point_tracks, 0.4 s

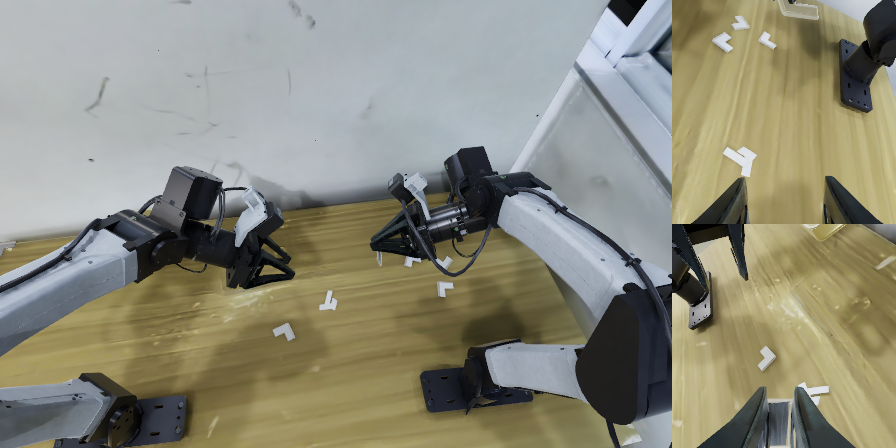R 74 31 624, -91 29 30, 14 -48 87, 14. L -86 69 602, 83 30 47, 26 53 -81, 38. Camera 729, 6 -54 -84
0: (448.5, 222.0, 0.588)
1: (378.5, 247.3, 0.609)
2: (379.2, 236.9, 0.639)
10: (213.0, 245.8, 0.546)
11: (287.0, 276.5, 0.579)
12: (281.8, 254.9, 0.625)

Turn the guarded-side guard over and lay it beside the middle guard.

0: (449.1, 224.7, 0.609)
1: (399.2, 260.1, 0.680)
2: (400.9, 248.3, 0.700)
10: (222.1, 271.6, 0.540)
11: (274.7, 307.5, 0.615)
12: (266.3, 284.2, 0.648)
